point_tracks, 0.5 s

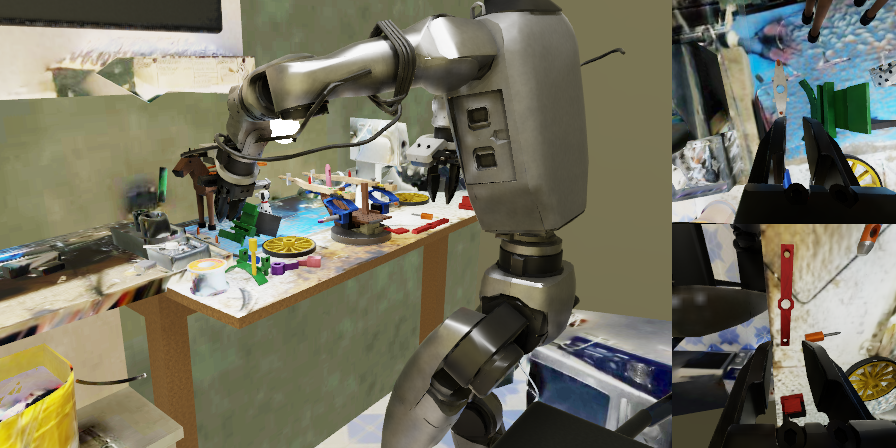R 197 -51 1027, -5 97 23, -73 -19 66, 27. L -180 -13 897, -31 73 61, 78 -17 60, 15. Camera 302, 0 -96 -29
0: (447.3, 132.5, 1.000)
1: (451.6, 199.1, 1.011)
2: (430.4, 195.1, 1.042)
10: (241.2, 157.7, 0.823)
11: (235.7, 214.6, 0.907)
12: (216.4, 218.0, 0.886)

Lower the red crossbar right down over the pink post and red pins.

0: (447.3, 132.5, 1.000)
1: (452.0, 199.2, 1.011)
2: (430.3, 195.1, 1.042)
10: (237.6, 157.8, 0.818)
11: (232.1, 214.8, 0.902)
12: (213.2, 218.9, 0.880)
